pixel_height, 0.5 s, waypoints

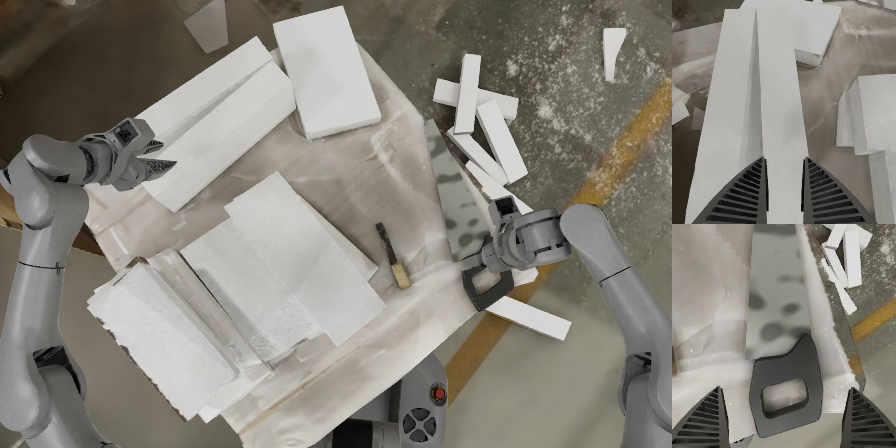R 333 1339 147, 0 100 0, 97 0 26, 119. L -336 1205 333, 30 91 30, 60 7 -80, 36. Camera 1442, 0 99 16, 100 0 0

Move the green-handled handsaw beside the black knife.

R492258103 L188130262496489494501
